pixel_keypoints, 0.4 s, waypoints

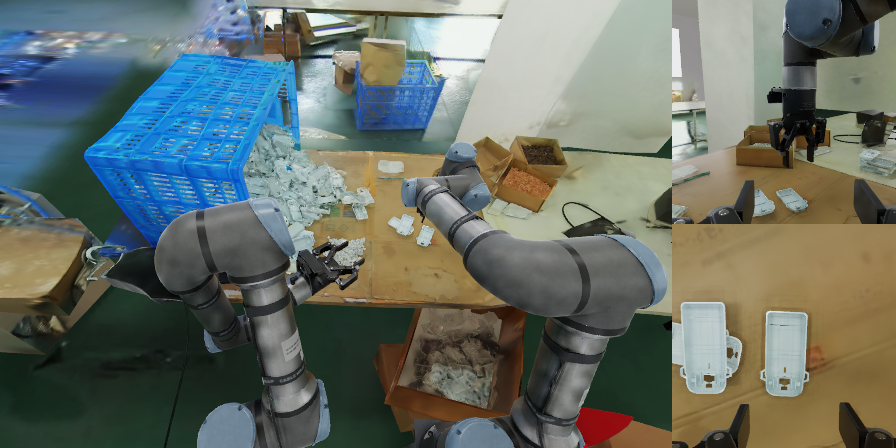R 337 -3 1125, -3 63 78, 91 34 -24, 64. L 52 80 912, 80 -46 39, 60 63 -50, 71. Camera 982, 2 -63 -78

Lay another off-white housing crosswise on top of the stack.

R598485587580511579599522581 L484575500528556503510527498
